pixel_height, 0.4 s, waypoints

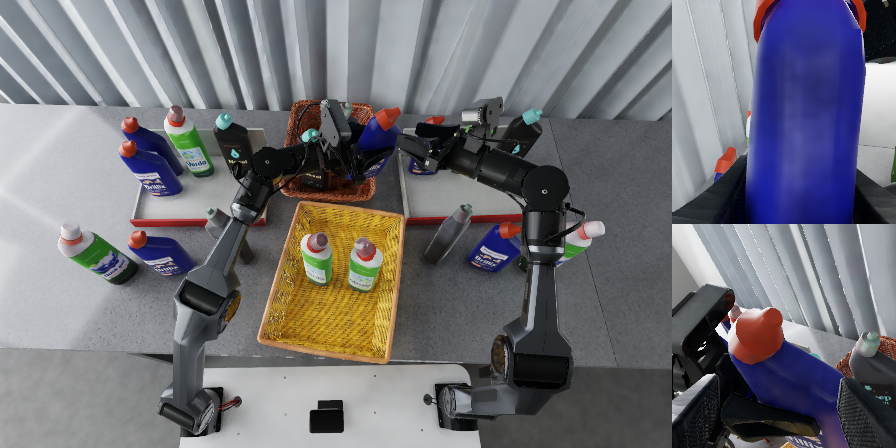R 137 520 422, -78 19 59, 61 41 67, 64. L 91 587 461, 94 6 34, 33 10 -94, 41. Camera 926, 1 90 44, 100 -1 0

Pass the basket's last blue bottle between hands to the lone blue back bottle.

R414135406500500500501 L382142332498500500459
